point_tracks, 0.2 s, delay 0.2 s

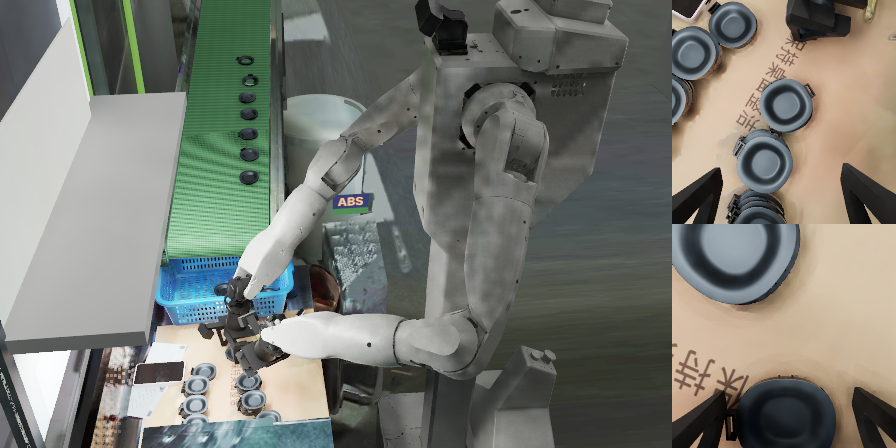R -291 354 1960, -21 88 43, -53 -47 70, 79. L -194 345 1749, -31 49 81, 80 -32 50, 73. Base. Head -6 61. Camera 1418, 0 -83 -56
0: (237.9, 315.9, 1.909)
1: (238.9, 362.3, 1.925)
2: (223.8, 341.0, 1.995)
10: (269.0, 346.1, 1.652)
11: (273.5, 355.5, 1.773)
12: (241.4, 371.2, 1.726)
base: (0.000, 0.000, 0.000)
head: (-0.100, 1.057)

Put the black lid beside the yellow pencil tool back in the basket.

0: (238.7, 317.1, 1.912)
1: (240.1, 363.5, 1.928)
2: (225.0, 342.2, 1.998)
10: (269.1, 346.1, 1.652)
11: (273.7, 355.5, 1.773)
12: (241.3, 371.2, 1.726)
head: (-0.100, 1.058)
